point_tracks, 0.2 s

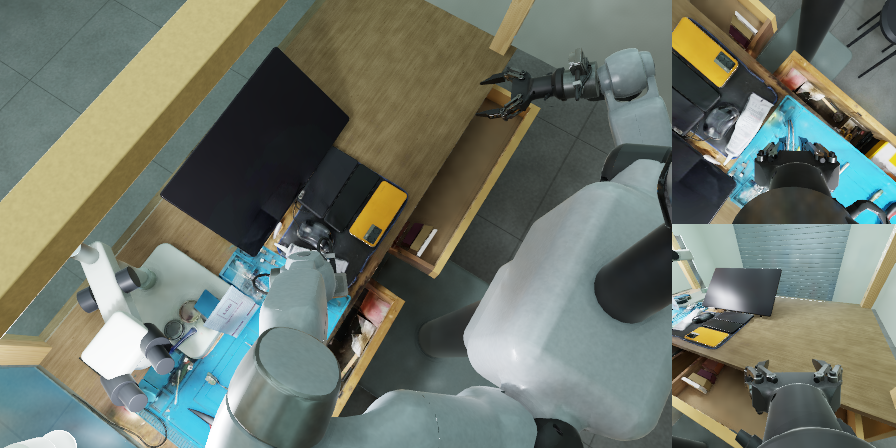R 355 -309 1112, -80 2 60, 21 -93 30, 89. L -56 183 1013, 1 29 96, 14 95 -29, 27. Camera 1059, 0 -29 -96
0: (531.5, 89.2, 1.040)
1: (477.5, 118.0, 1.096)
2: (482.4, 80.3, 1.128)
10: (307.7, 298.7, 0.898)
11: (312.5, 316.2, 1.006)
12: (310.0, 295.3, 1.020)

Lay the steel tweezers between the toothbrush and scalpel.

10: (308.8, 298.3, 0.914)
11: (313.5, 315.6, 1.022)
12: (310.9, 294.7, 1.036)
